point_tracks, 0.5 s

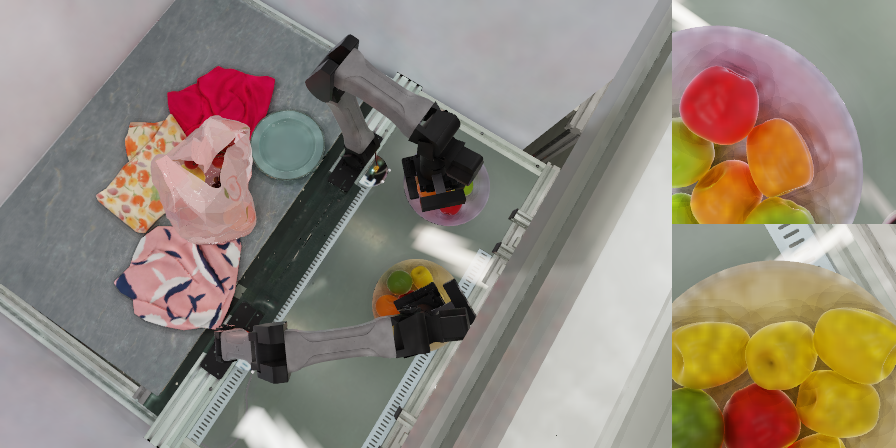R 181 218 896, 36 -1 93, 47 87 -17, 60. L 228 -138 945, 20 29 94, -97 20 14, 73. Camera 1053, 0 -19 -98
0: (403.1, 330.1, 0.784)
1: (404.4, 301.0, 0.903)
2: (421.3, 331.7, 0.889)
10: (429.1, 145.1, 0.833)
11: (408.9, 172.6, 0.951)
12: (446.5, 164.5, 0.938)

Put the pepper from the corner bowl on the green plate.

0: (374.3, 309.9, 0.743)
1: (376.7, 277.4, 0.858)
2: (388.4, 307.3, 0.858)
10: (429.2, 144.9, 0.832)
11: (409.0, 172.5, 0.951)
12: (446.5, 164.3, 0.938)
